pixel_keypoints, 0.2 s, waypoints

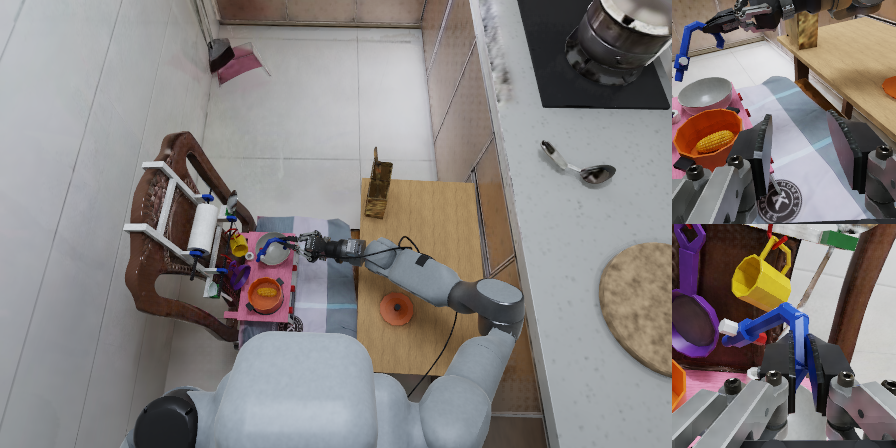R -160 49 1243, -95 -15 26, 20 -96 17, 12. L -154 318 1107, 40 -64 66, 91 39 -17, 35. Camera 1420, 1 -41 -91

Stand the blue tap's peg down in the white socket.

R478535504440529511441519507 L417743500449688501433676500
